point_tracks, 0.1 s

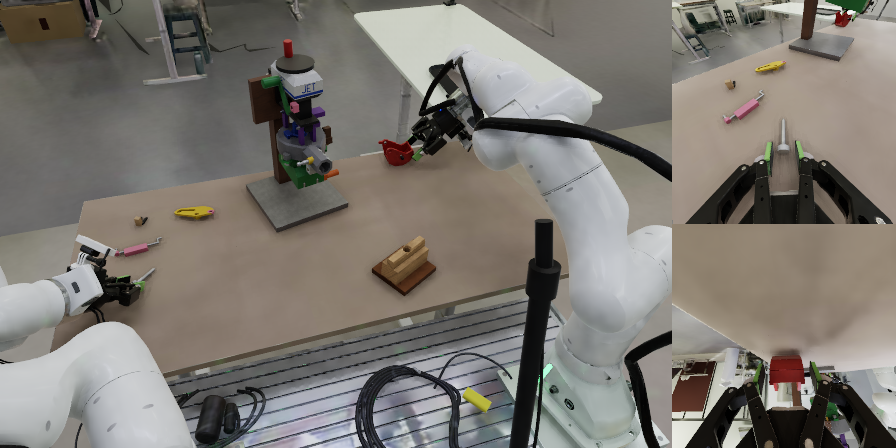R 225 -219 1462, -69 63 35, 21 64 -74, 73. L -452 133 1079, 32 -4 95, 92 27 -30, 39. Camera 834, 0 -75 -66
0: (441.1, 123.4, 1.420)
1: (405.8, 143.5, 1.496)
2: (415.8, 159.8, 1.428)
10: (89.7, 293.4, 0.966)
11: (143.5, 287.7, 1.071)
12: (122.8, 279.7, 1.088)

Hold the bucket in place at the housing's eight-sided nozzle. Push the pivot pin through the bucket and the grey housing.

0: (439.8, 124.7, 1.423)
1: (404.6, 144.8, 1.500)
2: (414.7, 161.2, 1.431)
10: (89.9, 293.1, 0.968)
11: (143.5, 287.4, 1.072)
12: (122.7, 279.4, 1.090)
